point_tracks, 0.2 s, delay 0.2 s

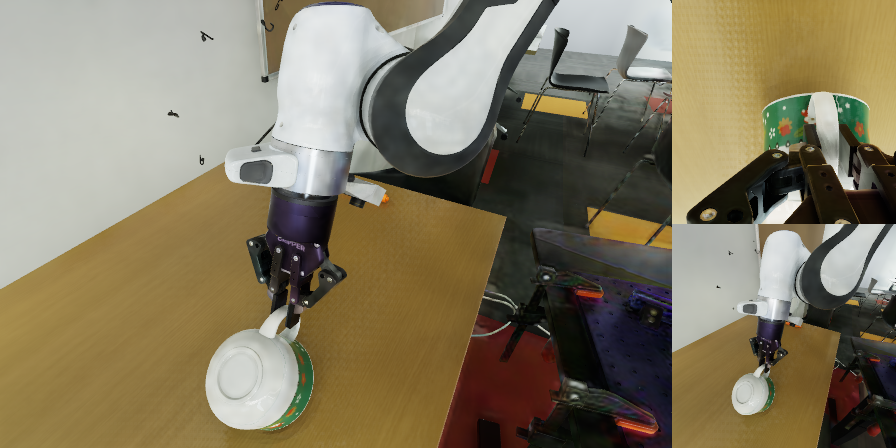R -64 113 473, -18 92 35, 85 33 -42, 16. Camera 493, 2 -81 -59
0: (299.5, 226.3, 0.431)
1: (274.8, 306.2, 0.481)
2: (297.2, 318.3, 0.466)

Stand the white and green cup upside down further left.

0: (326.9, 230.0, 0.495)
1: (294.1, 308.6, 0.514)
2: (305.7, 315.0, 0.506)
